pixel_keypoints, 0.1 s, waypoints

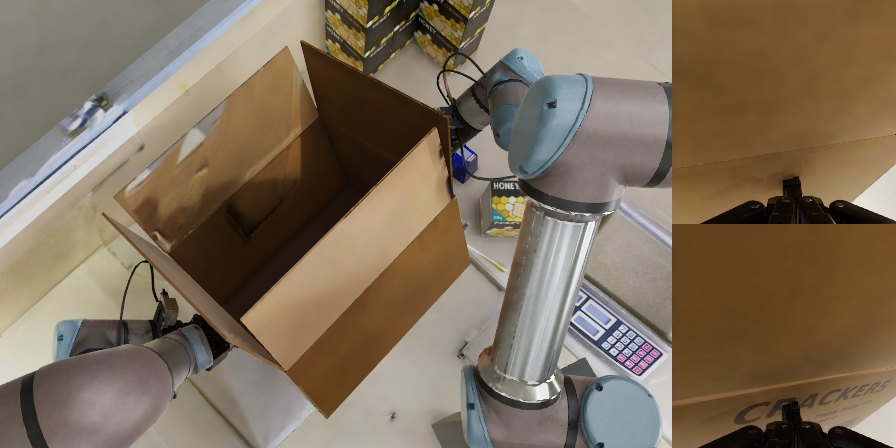R 147 -115 1352, -59 51 62, -42 -85 31, 0. L -180 219 1247, 86 9 51, 38 56 -74, 0. Camera 1574, 0 -31 -95

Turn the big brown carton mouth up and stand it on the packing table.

R622382500583442499577426500 L353688498416691499414682496
